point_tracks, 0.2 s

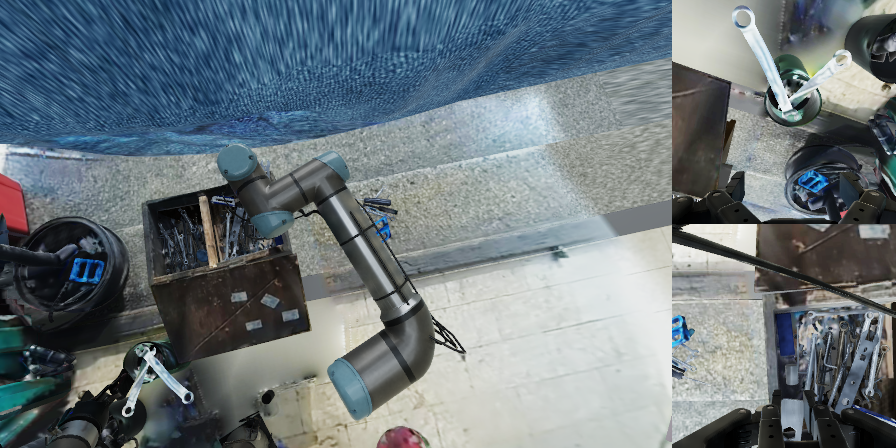R -195 -52 998, -1 23 97, -98 18 -5, 24. L -549 382 862, -26 -18 95, -85 51 -13, 88. Camera 1347, -1 -24 -97
0: (257.0, 191.9, 0.881)
1: (273.7, 204.1, 0.999)
2: (258.2, 206.9, 0.997)
10: (88.6, 417.1, 0.748)
11: (87.3, 395.2, 0.855)
12: (128.9, 369.8, 0.869)

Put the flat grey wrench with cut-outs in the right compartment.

0: (224.0, 190.2, 0.885)
1: (241.0, 203.7, 1.001)
2: (233.9, 204.9, 1.001)
10: (88.6, 417.1, 0.748)
11: (87.2, 395.2, 0.855)
12: (128.9, 369.8, 0.869)
